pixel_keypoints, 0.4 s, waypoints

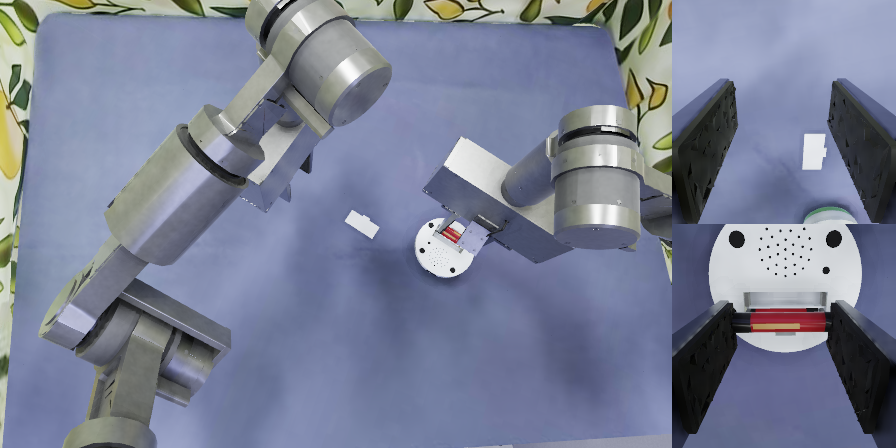R 174 12 723, -12 28 95, -84 -54 5, 42. L -57 -60 685, -5 31 95, 53 -80 29, 40. Camera 757, 10 -27 -96

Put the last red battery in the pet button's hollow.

R648485539632537533599504533 L455369500469409499446457501
